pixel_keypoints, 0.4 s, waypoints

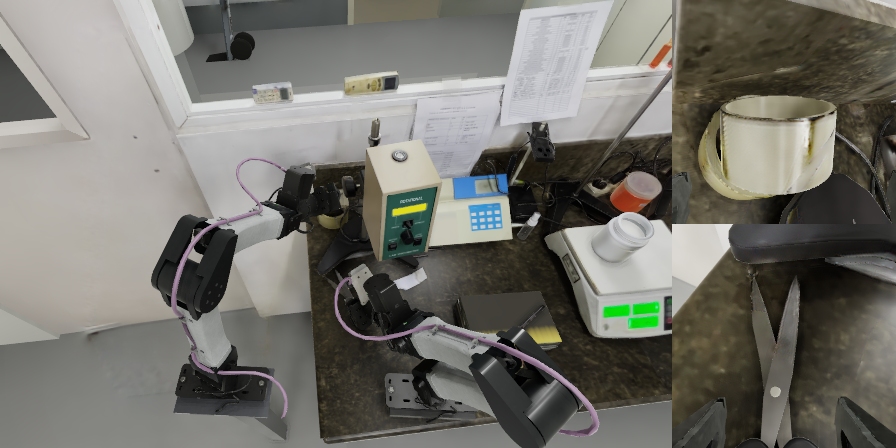R 52 180 932, -41 -12 91, 82 -48 31, 49. L -37 -69 1001, 36 -23 90, 88 -22 -41, 89. Camera 927, -1 -57 -82

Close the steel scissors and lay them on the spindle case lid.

R532615549497603540521579541 L466475500505453498468469502
